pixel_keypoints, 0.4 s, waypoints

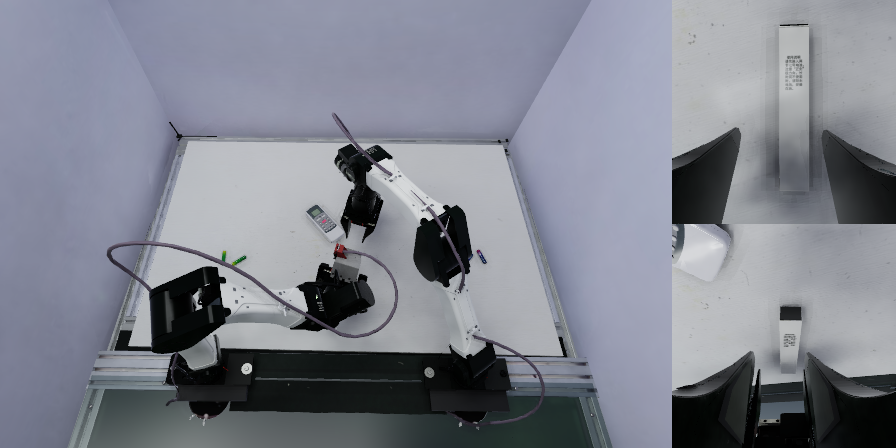R 53 29 986, -4 55 83, 95 28 -13, 39. L 12 167 956, 20 -31 93, 95 28 -12, 65. Camera 962, 0 -51 -86

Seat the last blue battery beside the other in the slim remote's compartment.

R527473500512508500536519497 L497621456527591457492576462
